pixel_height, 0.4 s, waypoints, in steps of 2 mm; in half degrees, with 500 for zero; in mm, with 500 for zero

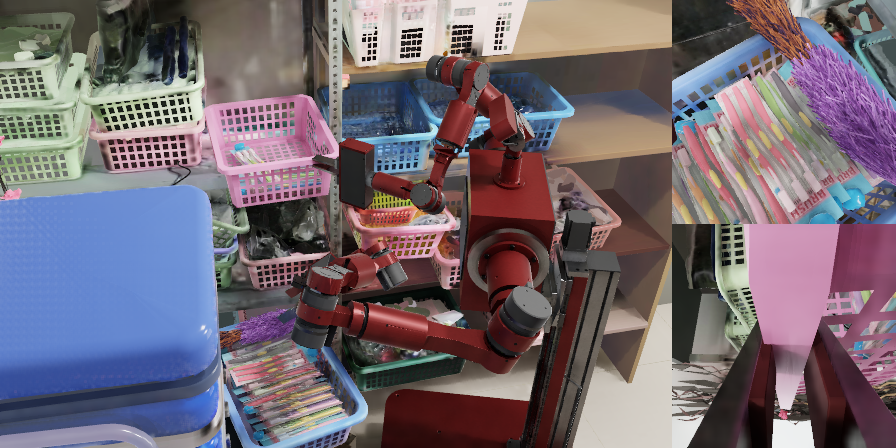R -42 889 1571, -84 0 55, 1 100 0, 11. L -118 1171 1360, -73 67 11, 15 0 99, 88. Camera 2012, 0 56 83, 100 0 0

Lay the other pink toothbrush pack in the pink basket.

R319162562500500500489 L297337365499455500501
